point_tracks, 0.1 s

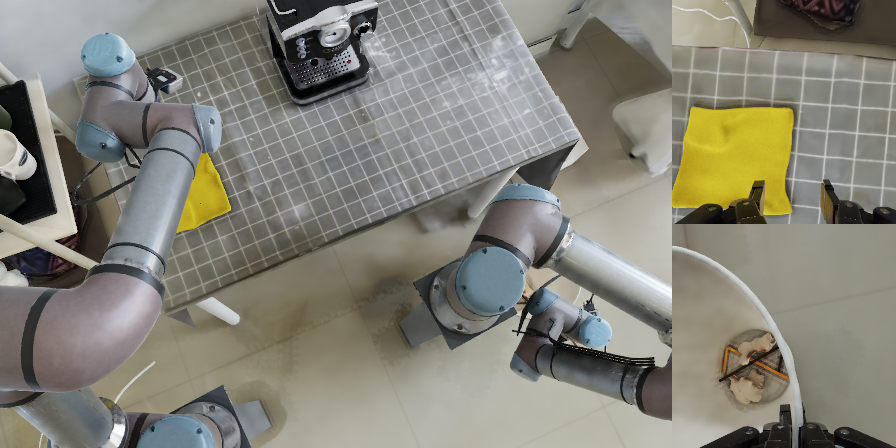R 607 273 1716, -6 4 100, 21 98 -3, 5. L -357 -167 1222, 3 33 94, -46 -83 30, 48. Camera 1983, 0 -26 -96
0: (562.0, 322.9, 1.597)
1: (542.9, 313.3, 1.717)
2: (544.8, 321.9, 1.716)
10: (144.8, 114.4, 1.108)
11: (158.2, 130.6, 1.232)
12: (170.4, 156.5, 1.211)

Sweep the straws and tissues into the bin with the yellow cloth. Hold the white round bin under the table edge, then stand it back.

0: (561.5, 323.1, 1.601)
1: (542.7, 314.4, 1.721)
2: (544.2, 321.2, 1.720)
10: (144.8, 114.3, 1.108)
11: (158.0, 130.4, 1.232)
12: (170.4, 156.5, 1.211)
